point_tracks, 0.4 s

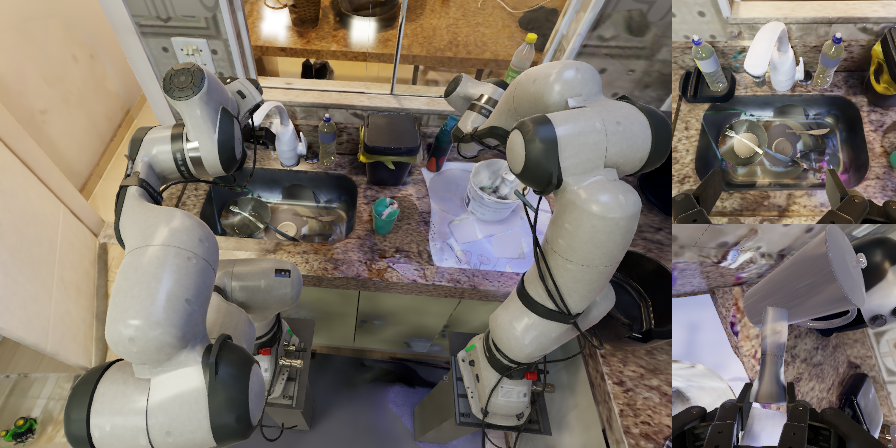R 583 -231 1133, 81 35 47, 52 -7 -85, 33. L -213 -196 930, 6 7 100, 99 8 -7, 89. Camera 1241, -1 -57 -82
0: (506.4, 128.2, 1.077)
1: (522.2, 149.1, 1.155)
2: (539.3, 144.7, 1.110)
10: (233.0, 129.0, 0.811)
11: (271.1, 146.0, 0.926)
12: (227.6, 143.0, 0.934)

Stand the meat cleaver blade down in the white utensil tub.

0: (503.2, 131.7, 1.098)
1: (529.6, 149.4, 1.147)
2: (534.7, 149.6, 1.128)
